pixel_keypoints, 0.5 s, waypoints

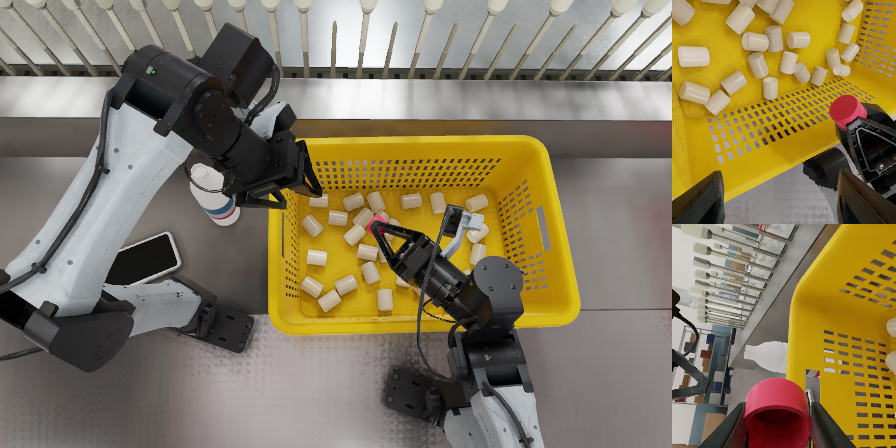R 71 10 629, -68 -62 39, 32 22 92, 31. L -55 -41 581, 52 41 75, 85 -23 -47, 59. Camera 830, 3 -32 -95

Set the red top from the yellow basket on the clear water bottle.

R635609458566530379565520381 L437387504528450442487499435
